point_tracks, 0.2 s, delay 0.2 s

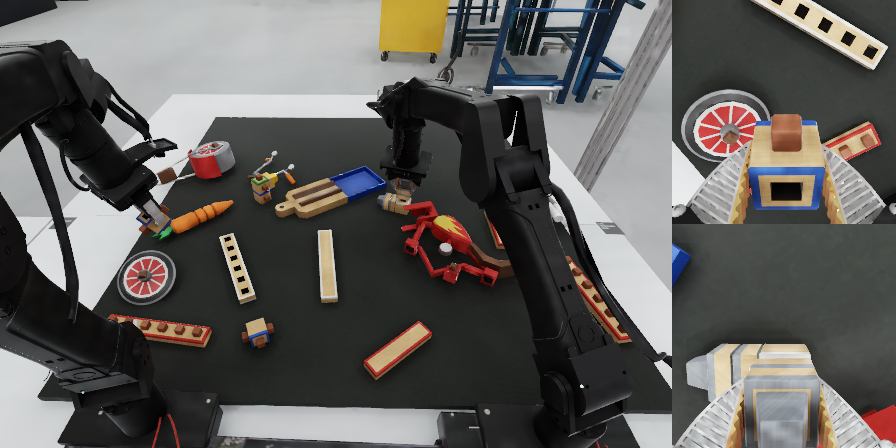R 161 -90 850, 12 57 81, 92 24 -30, 31. L -298 -18 581, 16 59 79, 80 39 -45, 31. Camera 566, -1 -75 -66
0: (406.7, 147.9, 0.752)
1: (394.3, 183.5, 0.858)
2: (415.4, 188.0, 0.842)
10: (99.4, 157.8, 0.486)
11: (159.2, 219.0, 0.569)
12: (141.1, 207.0, 0.592)

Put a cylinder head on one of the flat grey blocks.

0: (405.5, 166.0, 0.775)
1: (401.3, 204.4, 0.867)
2: (409.6, 205.8, 0.860)
10: (99.4, 157.8, 0.486)
11: (153.6, 215.2, 0.576)
12: (146.4, 210.5, 0.585)
